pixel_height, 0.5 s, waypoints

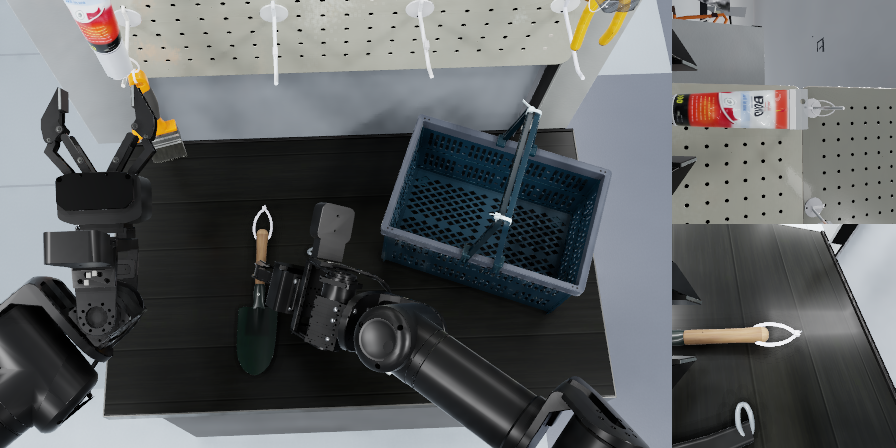R -92 1115 339, -41 79 45, 90 44 4, 37. L -234 679 392, -4 -34 94, 100 -1 4, 66. Camera 1186, 0 94 35, 100 0 0

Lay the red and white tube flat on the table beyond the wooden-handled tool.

R278276087500500500501 L099092507500500500501
